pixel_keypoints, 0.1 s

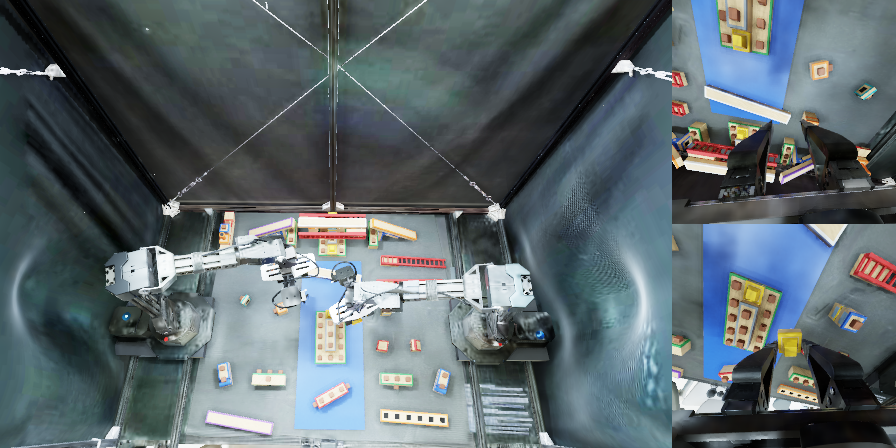R 58 271 1113, -2 45 89, 93 -32 18, 31. L -120 155 1137, 9 44 90, -97 23 -2, 37. Camera 1233, 1 -45 -89

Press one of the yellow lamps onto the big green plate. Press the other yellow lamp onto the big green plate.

R504656481501670486507668479 L443552502442577502463568503
